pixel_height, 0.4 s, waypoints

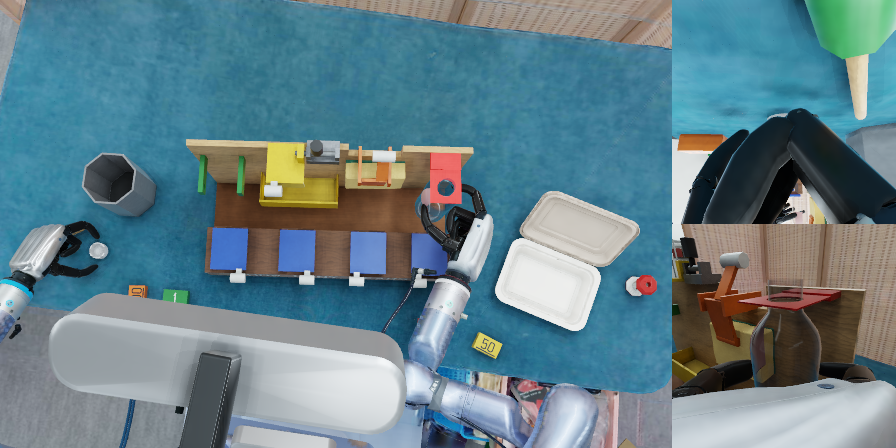R 172 928 204, -55 -1 84, 84 1 55, 55, tips -19 88 125, -34 128 146, -35 76 91, -47 74 74, -60 69 60. L -462 1088 139, 77 64 2, -2 0 100, 49, tips 11 89 127, 30 126 149, 31 83 91, 43 85 73, 56 79 58. Camera 1107, 0 98 17, 100 0 0

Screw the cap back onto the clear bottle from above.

R441200180500500500484t500500500i500499500 L097251011500500501495t500500499i500500500
